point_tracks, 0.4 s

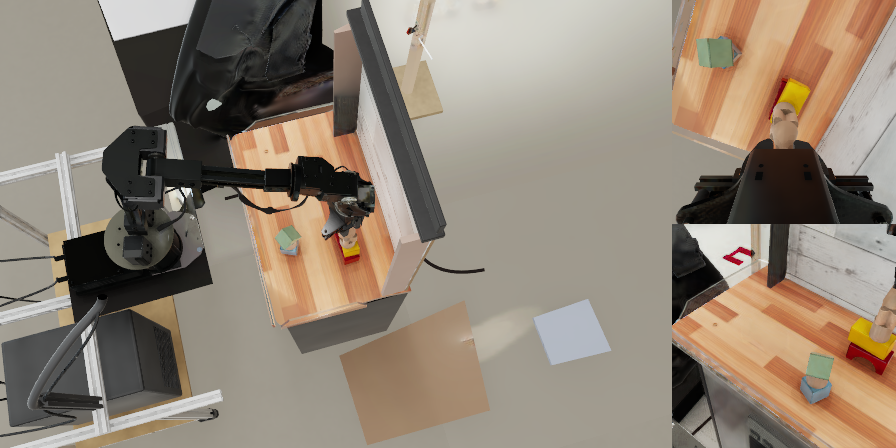R 20 0 976, 2 30 95, 77 -61 18, 19. Camera 1095, 0 -31 -95
0: (348.7, 198.9, 0.862)
1: (339.3, 231.5, 0.973)
2: (357.6, 216.8, 0.980)

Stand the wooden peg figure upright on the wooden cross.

0: (349.7, 199.8, 0.865)
1: (336.1, 234.9, 0.975)
2: (361.0, 215.3, 0.984)
